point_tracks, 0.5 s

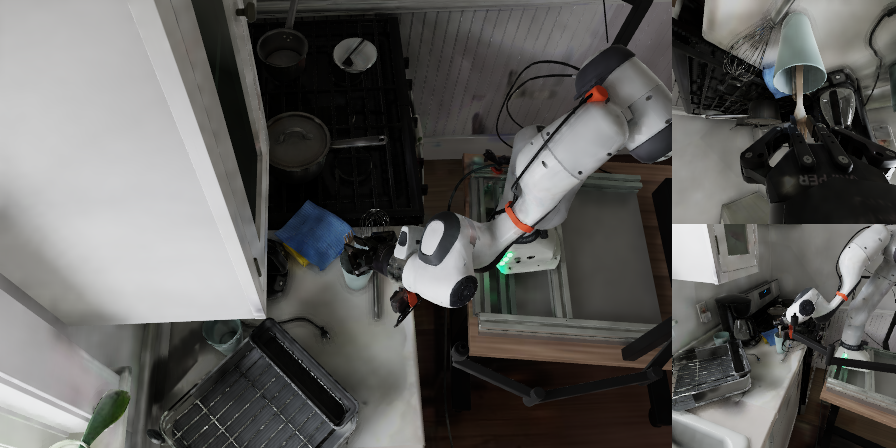R 42 47 1361, -58 -24 78, -71 62 -34, 24. Camera 1418, 0 -47 -88
0: (387.3, 258.8, 1.267)
1: (360.5, 238.4, 1.368)
2: (347.3, 250.3, 1.353)

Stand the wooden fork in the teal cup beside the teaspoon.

0: (390.3, 272.0, 1.308)
1: (360.4, 253.2, 1.403)
2: (354.5, 258.5, 1.397)
